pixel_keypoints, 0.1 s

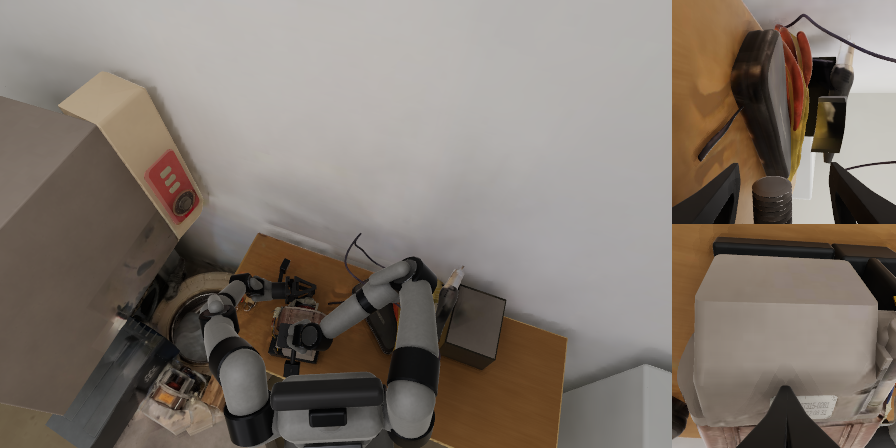R -111 343 1224, -1 31 95, -99 -11 3, 0. L -80 222 1370, 99 0 16, 14 -48 -87, 47. Camera 1366, -2 -52 -85

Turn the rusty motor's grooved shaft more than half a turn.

R460667500467670500460669500 L440600500476593498475605504
